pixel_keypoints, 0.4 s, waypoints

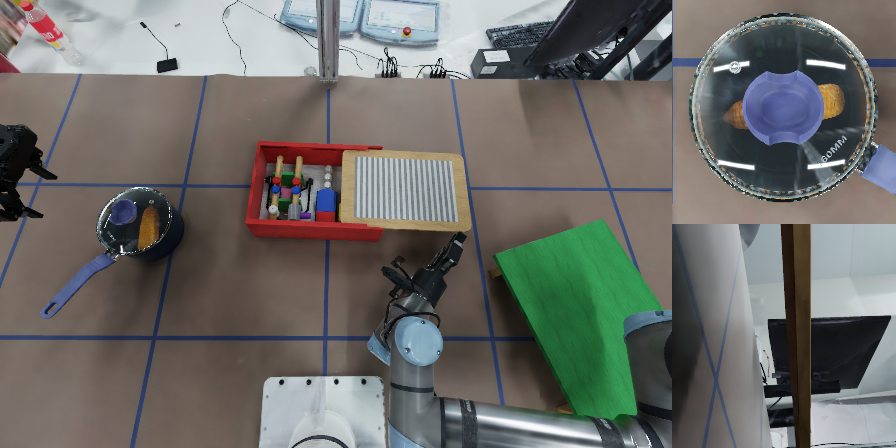R 288 36 745, 61 -74 29, 7 -31 -95, 20. L -558 -53 602, -1 36 93, 0 93 -36, 76. Camera 788, 1 -36 -93

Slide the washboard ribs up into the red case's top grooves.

R596588496617531501626523492 L147408500202495498219424502
